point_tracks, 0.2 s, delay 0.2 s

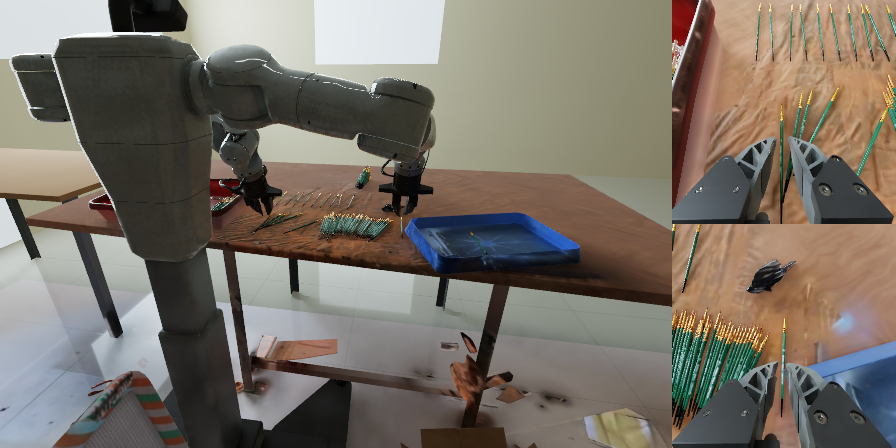R 198 -30 978, 5 73 68, 99 7 -14, 13. L -224 -35 1025, 9 65 76, 98 7 -17, 15. Camera 416, 0 -91 -40
0: (406.5, 181.3, 0.895)
1: (396.8, 213.7, 0.980)
2: (408.1, 214.5, 0.975)
10: (253.8, 184.6, 0.934)
11: (269.7, 213.3, 1.022)
12: (259.0, 212.6, 1.028)

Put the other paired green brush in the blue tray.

0: (406.1, 185.1, 0.903)
1: (396.6, 217.0, 0.988)
2: (408.2, 217.6, 0.983)
10: (253.9, 184.1, 0.935)
11: (269.7, 212.5, 1.024)
12: (259.3, 211.7, 1.030)
